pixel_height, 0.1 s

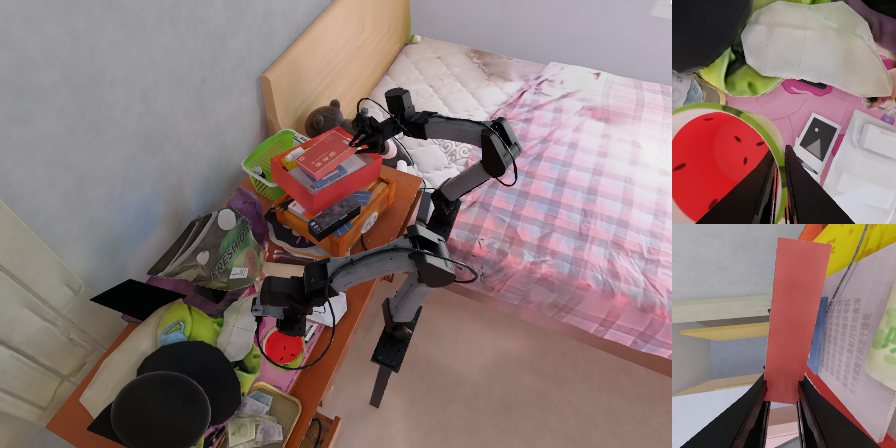R 54 856 915, -85 13 -50, 13 99 3, 25. L -135 1015 419, -40 91 -7, -1 7 100, 9. Camera 1128, 0 80 59, 100 0 0

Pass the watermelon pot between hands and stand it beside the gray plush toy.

R354147272500499500490 L282328114500500500491
